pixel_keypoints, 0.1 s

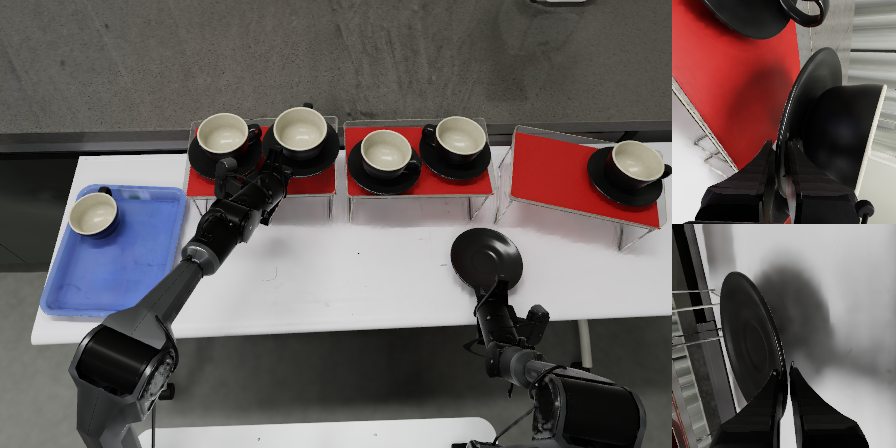R 315 142 947, 12 -42 90, -12 89 43, 6. L -100 -100 883, 29 -44 85, 21 -83 -51, 7. Camera 936, 3 -48 -88

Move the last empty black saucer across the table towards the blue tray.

R660653500650594502647606499 L423468515449425516447439512
